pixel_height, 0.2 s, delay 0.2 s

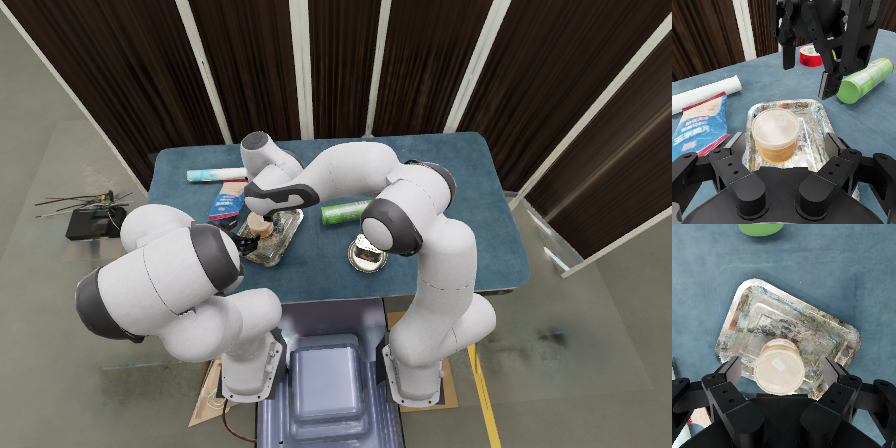R -194 1010 613, -2 100 0, 4 0 -100, 85. L -268 1026 539, 42 52 75, 87 1 -49, 85. Camera 1161, 2 88 48, 100 -2 0

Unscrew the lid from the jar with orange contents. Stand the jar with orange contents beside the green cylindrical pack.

R265210129500500498500 L248234092519485491500
